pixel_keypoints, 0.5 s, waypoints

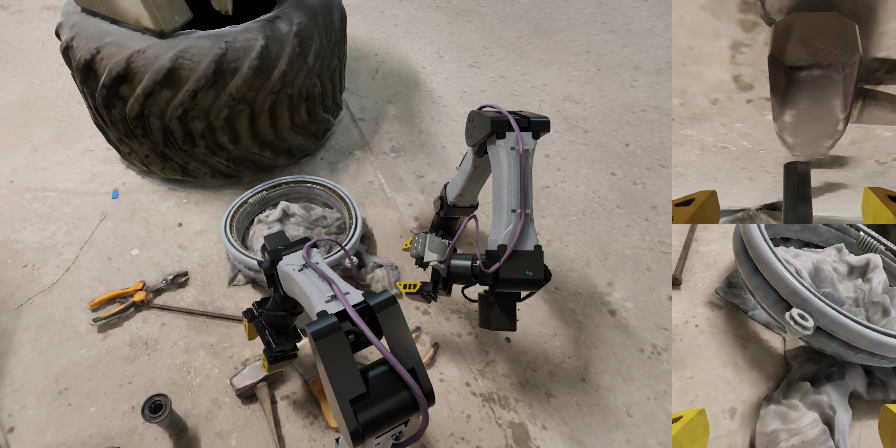R 136 83 784, -85 2 53, 21 -91 37, 69. L -138 229 732, -45 75 49, 52 67 -54, 58. Camera 799, 0 -65 -76

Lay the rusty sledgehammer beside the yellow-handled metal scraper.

R631566502566598500572530502 L452627504443718506423664512
